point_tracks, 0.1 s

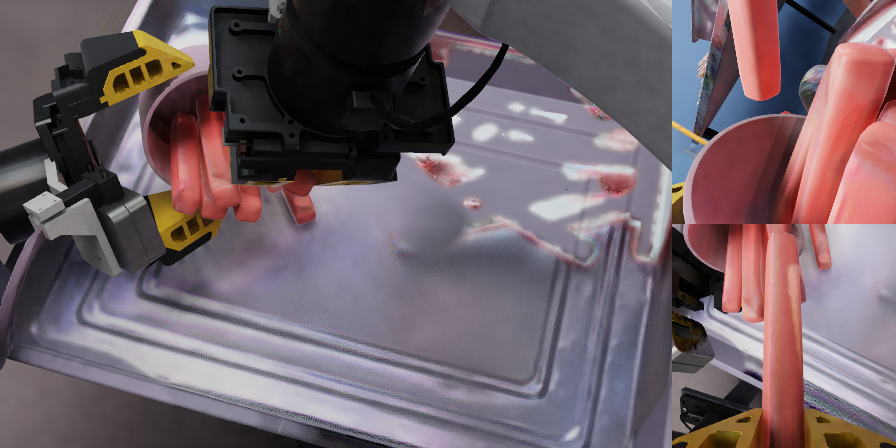R -21 -31 480, -23 37 90, 97 0 24, 16. L -90 -60 607, 93 -35 14, 24 83 51, 84. Camera 845, -6 -48 -87
0: (352.1, 32.5, 0.372)
1: (259.5, 162.3, 0.475)
2: (330.0, 163.5, 0.484)
10: (14.1, 195.5, 0.591)
11: (220.5, 198.3, 0.634)
12: (169.6, 56.4, 0.581)

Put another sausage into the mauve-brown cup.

0: (316.6, 32.5, 0.369)
1: (225.2, 168.3, 0.470)
2: (289.0, 171.3, 0.479)
10: (18.7, 193.1, 0.592)
11: (222.5, 191.4, 0.631)
12: (177.7, 63.0, 0.584)
